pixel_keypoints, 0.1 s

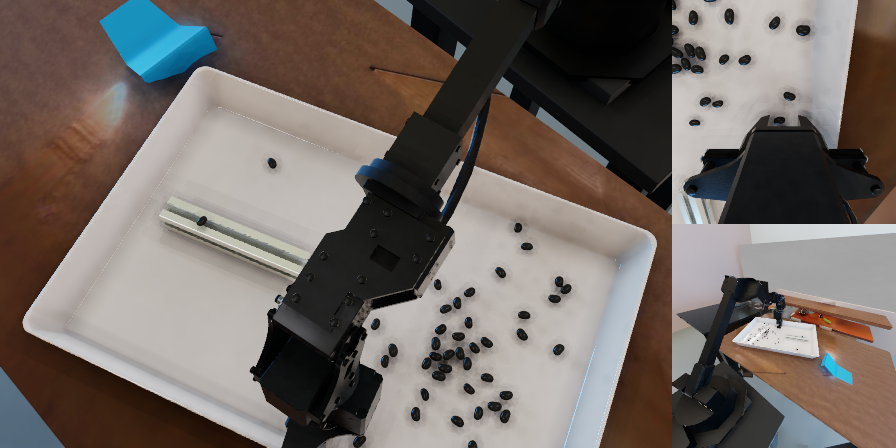R -9 132 515, 1 47 88, -43 80 -42, 24. Camera 533, 0 -47 -89

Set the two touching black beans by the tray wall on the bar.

R484704502496761493481807510
